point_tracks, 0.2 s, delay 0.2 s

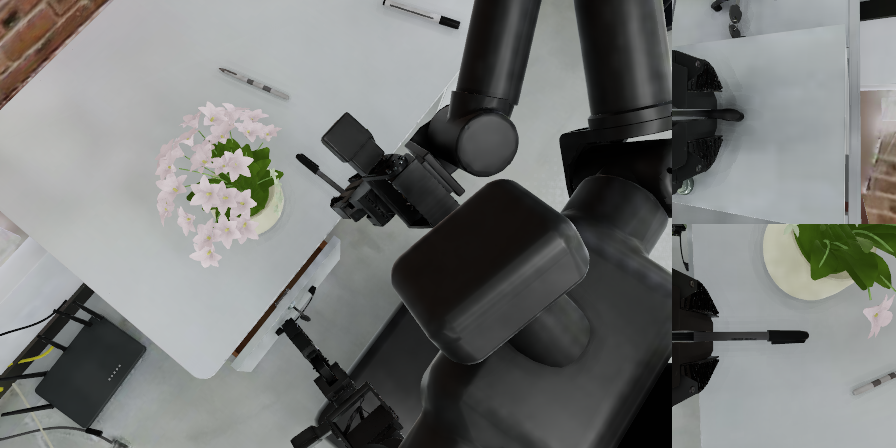R 18 -50 925, -35 -5 93, 64 -74 21, 9. L -86 201 1099, -62 -68 39, -16 -38 -91, 8. Camera 931, 0 -27 -96
0: (378.4, 193.3, 0.813)
1: (341.6, 200.1, 0.922)
2: (352.7, 187.2, 0.928)
10: (329.9, 376.1, 1.051)
11: (290.0, 326.0, 1.086)
12: (293.5, 329.1, 1.112)

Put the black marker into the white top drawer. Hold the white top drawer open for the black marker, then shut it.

0: (408.5, 214.7, 0.804)
1: (365.5, 234.3, 0.907)
2: (367.3, 222.4, 0.912)
10: (362.3, 402.2, 1.040)
11: (321.4, 351.1, 1.078)
12: (323.3, 353.0, 1.097)
